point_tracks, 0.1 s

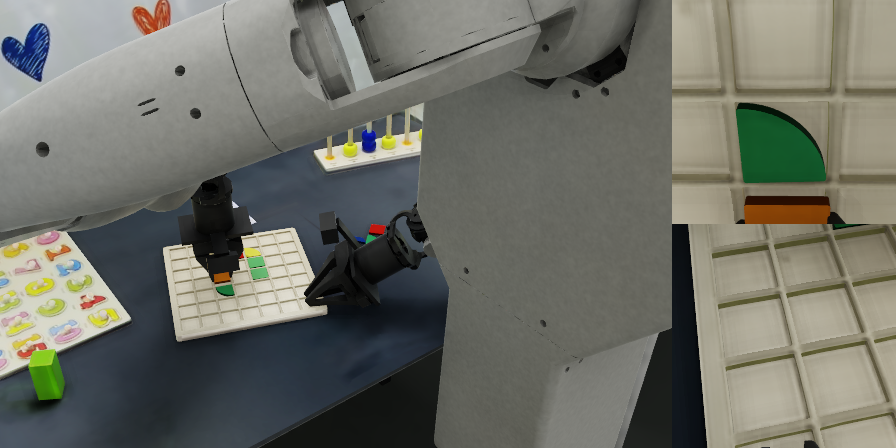R -33 106 1158, -83 48 27, -7 -57 82, 10. L -175 72 1197, 1 81 59, -97 15 -19, 23. Camera 779, 0 -81 -58
0: (382.9, 257.5, 1.125)
1: (313.9, 303.0, 1.145)
2: (313.0, 289.5, 1.170)
10: (212.8, 206.7, 1.126)
11: (206.5, 273.9, 1.193)
12: (235.1, 269.2, 1.201)

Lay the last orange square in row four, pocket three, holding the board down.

0: (383.5, 260.1, 1.127)
1: (316.0, 306.9, 1.148)
2: (315.0, 293.5, 1.173)
10: (212.8, 206.7, 1.126)
11: (202.4, 274.6, 1.192)
12: (239.1, 268.5, 1.202)
